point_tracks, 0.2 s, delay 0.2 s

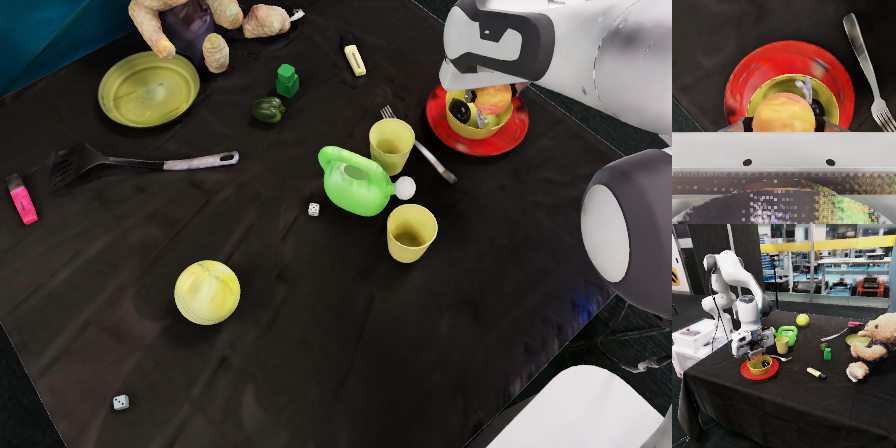R 269 -226 876, -1 47 88, -98 15 -9, 64. Camera 761, 1 -46 -89
0: (514.6, 37.3, 0.770)
1: (515.6, 89.5, 0.880)
2: (469.1, 95.7, 0.872)

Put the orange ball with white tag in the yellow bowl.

0: (512.9, 43.1, 0.790)
1: (512.7, 93.2, 0.900)
2: (470.0, 98.9, 0.893)
